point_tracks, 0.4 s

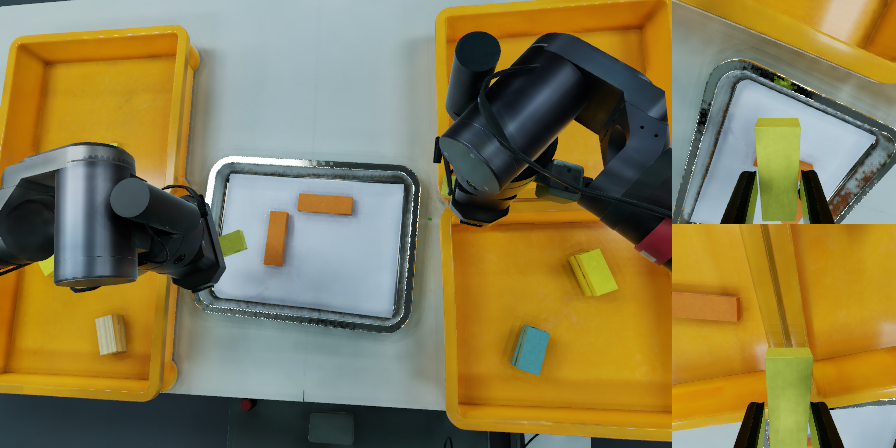R 188 -47 603, 15 18 97, -20 97 -14, 28. L -178 35 647, 15 18 97, -31 -93 22, 28. Camera 720, -15 -17 -97
0: (492.9, 160.6, 0.487)
1: (479.0, 171.5, 0.607)
2: (473.6, 206.0, 0.600)
10: (169.2, 235.5, 0.530)
11: (207.9, 232.8, 0.652)
12: (216.1, 264.2, 0.641)

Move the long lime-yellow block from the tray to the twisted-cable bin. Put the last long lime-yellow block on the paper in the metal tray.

0: (593.9, 112.9, 0.492)
1: (559.1, 142.3, 0.610)
2: (556.4, 156.2, 0.608)
10: (257.9, 222.8, 0.537)
11: (284.4, 230.3, 0.655)
12: (284.6, 244.0, 0.652)
